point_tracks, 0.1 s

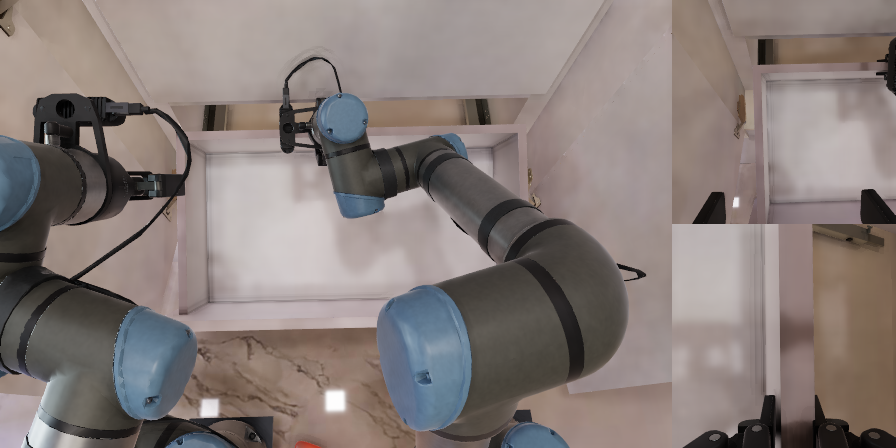R -38 -191 1013, -18 -11 98, -2 -99 -11, 23. L -266 -53 647, 1 -10 100, 100 -1 -1, 88. Camera 1170, -1 -39 -92
0: (327.2, 130.3, 0.896)
1: (318.5, 145.3, 1.016)
2: (318.0, 124.9, 1.011)
10: (96.7, 186.8, 0.528)
11: (180.9, 184.7, 0.646)
12: (102.6, 185.8, 0.648)

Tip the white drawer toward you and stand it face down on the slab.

0: (326.6, 130.8, 0.878)
1: (317.6, 139.8, 0.996)
2: (317.4, 130.0, 0.994)
